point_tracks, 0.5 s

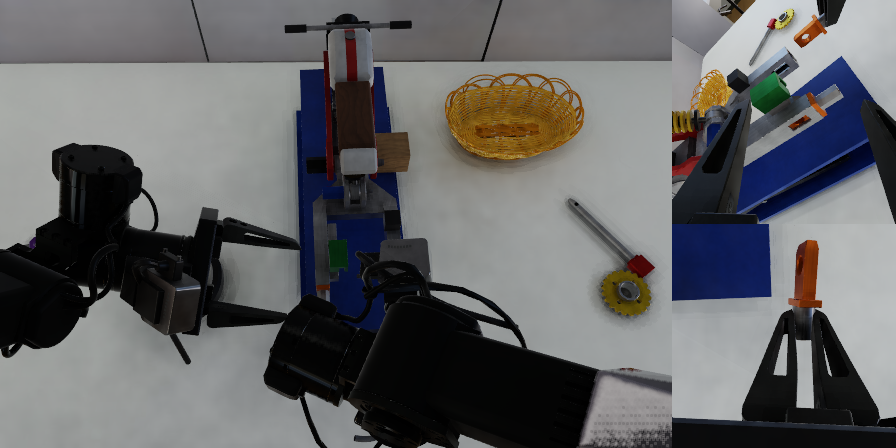R 89 110 591, 24 -6 97, 96 -11 -24, 13. L -54 53 569, 97 15 20, -20 96 22, 69. Camera 684, 0 -45 -89
0: (413.2, 374.3, 0.475)
1: (410.7, 337.9, 0.595)
2: (444.0, 335.9, 0.587)
10: (147.0, 262.7, 0.546)
11: (270.1, 324.1, 0.579)
12: (286.7, 235.6, 0.560)

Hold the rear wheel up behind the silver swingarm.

0: (390.7, 386.0, 0.471)
1: (395.0, 338.5, 0.589)
2: (415.4, 336.5, 0.585)
10: (147.3, 262.6, 0.546)
11: (270.2, 324.5, 0.580)
12: (287.0, 234.8, 0.560)
